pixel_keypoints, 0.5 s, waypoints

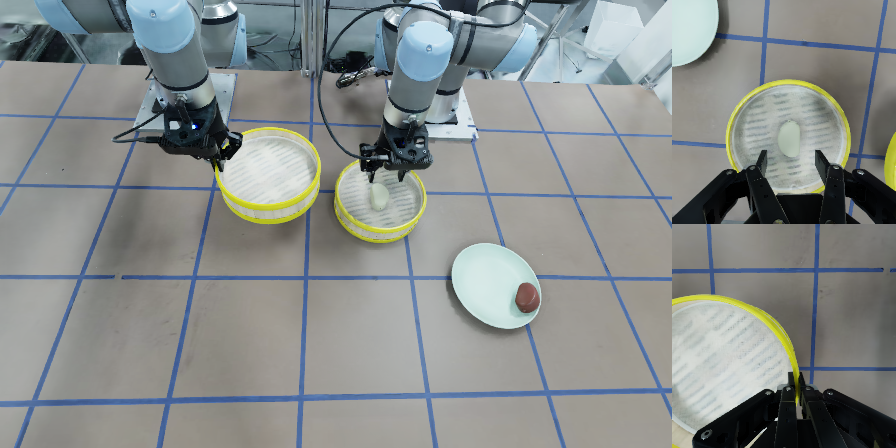R -248 -124 695, -6 49 87, -100 0 -7, 8. L 112 -106 746, -6 50 86, -99 6 -11, 64. Camera 708, 6 -50 -87

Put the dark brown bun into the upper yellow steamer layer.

R367348500388413500379412501 L623467431594521444633529405
